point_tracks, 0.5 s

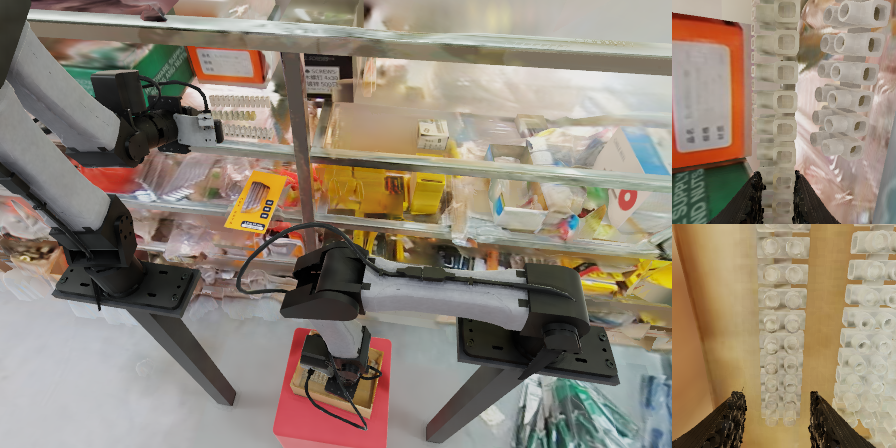R 17 384 911, -7 60 79, 37 -72 58, 34. L -280 -216 761, 29 -43 85, -1 89 45, 16. Camera 1243, 0 -62 -78
0: (347.6, 368.6, 0.815)
1: (338.9, 394.6, 0.895)
2: (346.8, 372.9, 0.926)
10: (155.0, 129.4, 0.658)
11: (198.3, 125.6, 0.769)
12: (195.5, 107.2, 0.752)

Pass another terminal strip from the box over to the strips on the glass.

0: (347.7, 368.4, 0.816)
1: (339.7, 394.6, 0.895)
2: (347.7, 372.8, 0.926)
10: (165.0, 119.5, 0.681)
11: (204.8, 112.7, 0.788)
12: (203.3, 102.7, 0.779)
